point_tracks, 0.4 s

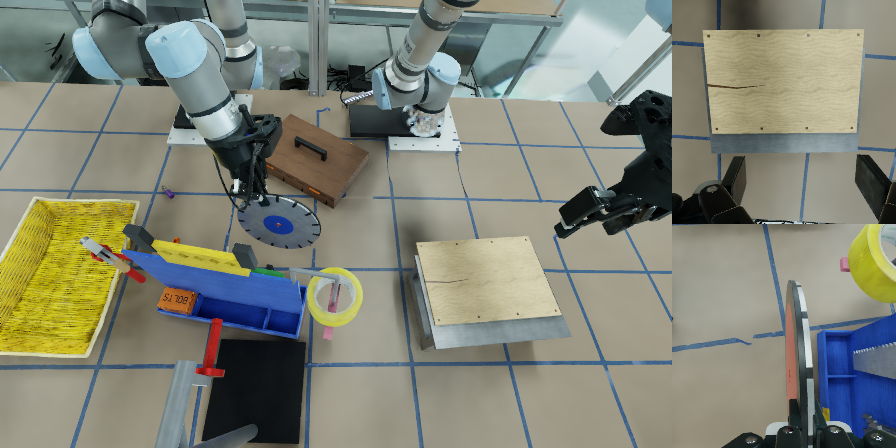R -150 -51 659, 24 66 71, -15 75 -64, 10. L 376 9 478, -5 49 87, 99 -5 9, 76. Camera 813, 5 -48 -87
0: (237.2, 152.7, 0.573)
1: (266.2, 194.6, 0.669)
2: (262.0, 204.6, 0.650)
10: (659.4, 182.2, 0.373)
11: (613.2, 228.3, 0.482)
12: (554.8, 231.7, 0.473)

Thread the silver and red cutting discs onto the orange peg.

0: (117.9, 169.7, 0.526)
1: (170.4, 206.0, 0.627)
2: (166.0, 214.4, 0.617)
10: (659.4, 182.2, 0.373)
11: (613.3, 228.3, 0.482)
12: (554.8, 231.7, 0.473)
